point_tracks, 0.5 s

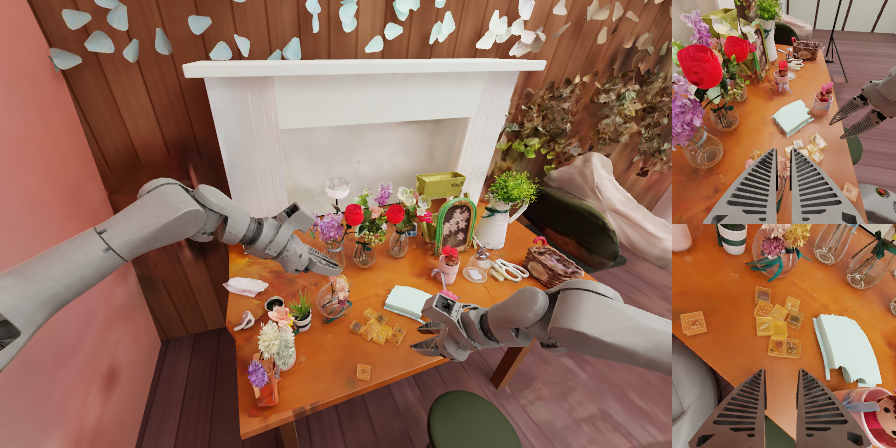R 215 298 701, -30 46 84, 54 -64 54, 42. L -4 112 685, 67 40 63, 42 49 -76, 17. Base. Camera 681, 0 -84 -54
0: (449.3, 333.6, 0.601)
1: (414.5, 349.9, 0.684)
2: (423.5, 328.9, 0.718)
10: (298.5, 252.5, 0.610)
11: (337.6, 272.8, 0.671)
12: (331.5, 263.9, 0.699)
base: (0.000, 0.000, 0.000)

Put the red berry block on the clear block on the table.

0: (449.7, 322.8, 0.612)
1: (413.2, 346.7, 0.678)
2: (423.5, 329.1, 0.720)
10: (298.6, 252.6, 0.610)
11: (337.8, 273.1, 0.671)
12: (331.5, 263.8, 0.700)
